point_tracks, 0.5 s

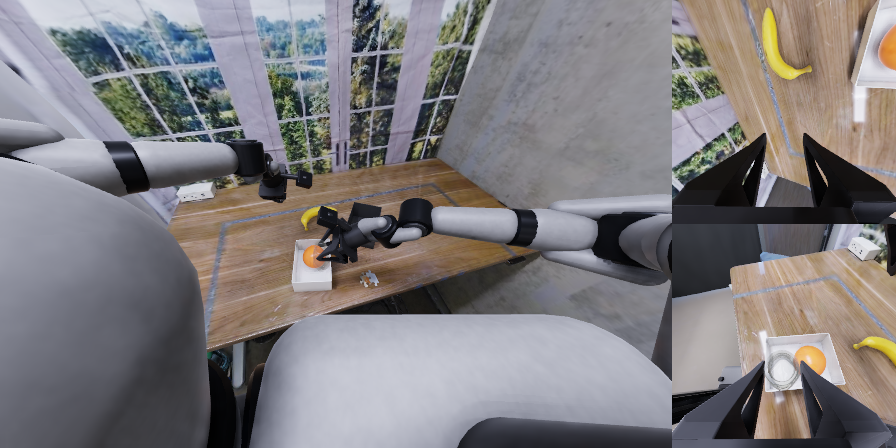R -38 72 502, -80 41 44, 2 -71 70, 43. L -179 -95 602, -4 32 95, 1 95 -32, 45. Base. Camera 571, 1 -69 -72
0: (360.1, 233.7, 0.449)
1: (320.8, 261.1, 0.480)
2: (322.4, 241.9, 0.524)
10: (269.2, 172.7, 0.489)
11: (279.3, 203.6, 0.592)
12: (281.1, 185.4, 0.613)
base: (0.000, 0.000, 0.000)

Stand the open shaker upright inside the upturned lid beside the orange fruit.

0: (355.5, 242.3, 0.473)
1: (318.9, 266.1, 0.509)
2: (320.4, 250.6, 0.545)
10: (270.7, 173.1, 0.488)
11: (281.1, 204.3, 0.591)
12: (283.0, 185.7, 0.612)
base: (0.000, 0.000, 0.001)
